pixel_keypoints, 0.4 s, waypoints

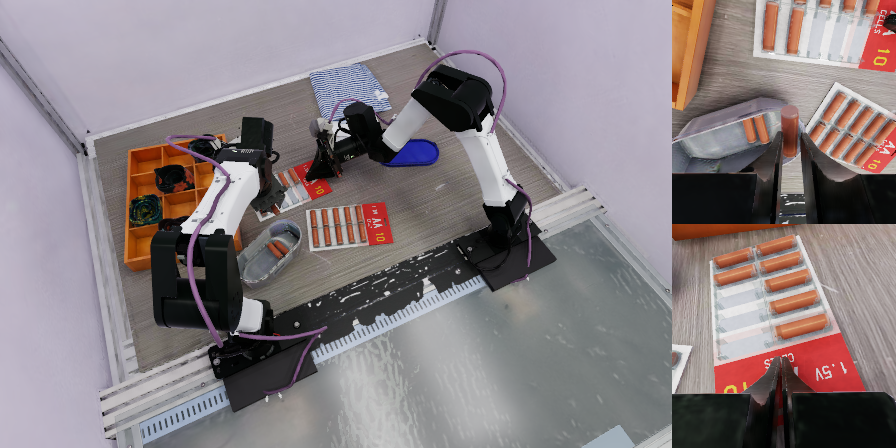R -72 -128 1069, -93 37 7, -26 -76 60, 0. L -147 -45 906, -11 8 99, 79 -59 14, 13. Camera 873, 0 -51 -86

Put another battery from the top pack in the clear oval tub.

R519412511479443517477437518 L432505487436515487429524486
